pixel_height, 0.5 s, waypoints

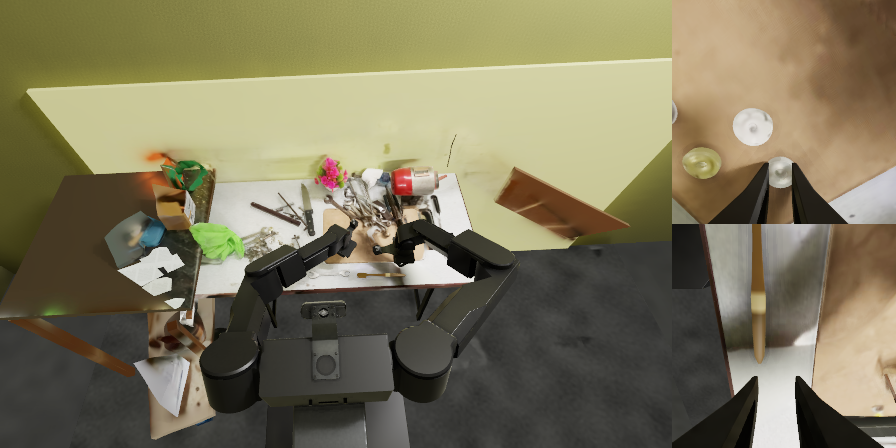R 206 1186 649, 0 100 0, -3 0 100, 25. L -1 1245 725, 9 98 16, 83 2 -55, 15. Camera 1263, -2 82 57, 100 2 0

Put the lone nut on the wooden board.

R400262077500500500501 L345252021500501499495
